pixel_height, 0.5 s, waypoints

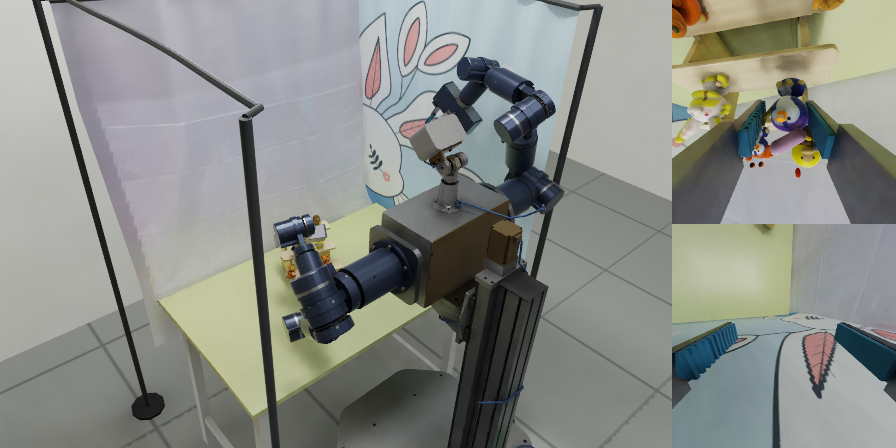R 336 854 1787, -36 84 41, -54 -55 63, 92. L -137 1193 1630, -18 71 68, -97 -1 -25, 37. Camera 1345, 0 56 83, 100 0 0

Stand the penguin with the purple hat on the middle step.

R438132491500500500500 L294241155501500500463
